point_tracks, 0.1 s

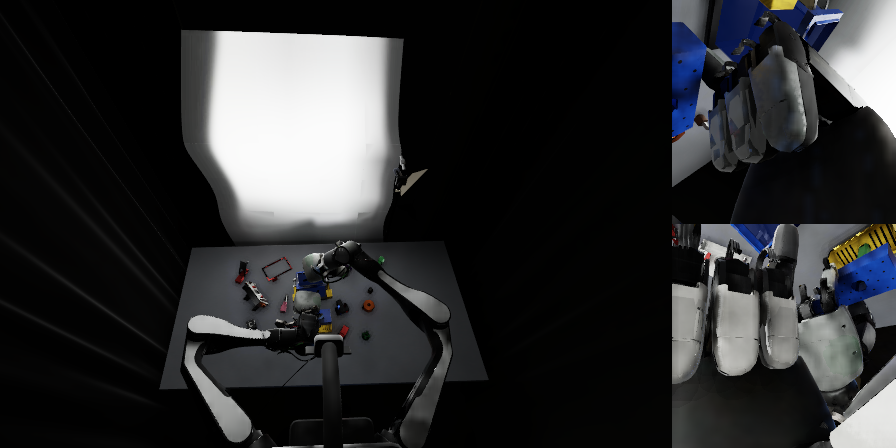R -16 178 1103, 38 53 76, 92 -15 -36, 90, tips 25 135 74, 29 17 84, 25 75 10, 40 75 -2, 55 74 -17. L -91 348 1121, 47 52 72, -10 -78 62, 50, tips 33 -112 72, 34 -35 75, 16 -73 11, 30 -72 -4, 44 -72 -18. Camera 1192, 3 -62 -79
0: (317.6, 258.0, 1.013)
1: (318.1, 274.1, 1.123)
2: (345.8, 271.2, 1.083)
3: (0.025, 0.135, 0.074)
4: (0.029, 0.017, 0.084)
5: (0.025, 0.075, 0.010)
6: (0.040, 0.075, -0.002)
7: (0.055, 0.074, -0.017)
10: (293.0, 307.5, 1.035)
11: (310.9, 308.7, 1.143)
12: (311.9, 327.1, 1.099)
13: (0.033, -0.112, 0.072)
14: (0.034, -0.035, 0.075)
15: (0.016, -0.073, 0.011)
16: (0.030, -0.072, -0.004)
17: (0.044, -0.072, -0.018)

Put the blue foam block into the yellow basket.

0: (317.6, 258.0, 1.013)
1: (317.5, 274.2, 1.124)
2: (346.4, 271.2, 1.083)
3: (0.025, 0.134, 0.075)
4: (0.030, 0.018, 0.084)
10: (293.5, 308.1, 1.039)
11: (311.6, 315.3, 1.132)
12: (311.9, 321.3, 1.118)
